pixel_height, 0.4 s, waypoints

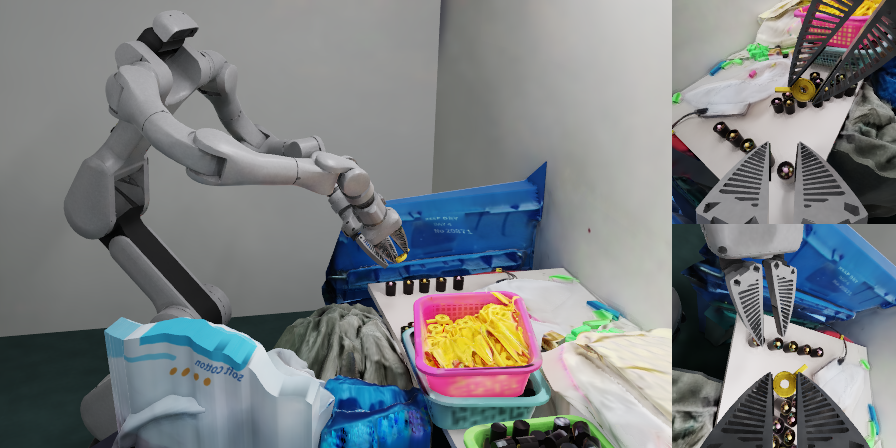R 165 749 1817, 41 79 46, 81 -55 22, 30. L 147 797 1894, 59 67 -44, -71 18 -68, 34. Camera 907, 0 34 94, 100 0 0

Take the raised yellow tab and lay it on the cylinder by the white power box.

R398254159500500500490 L396251137514549486501
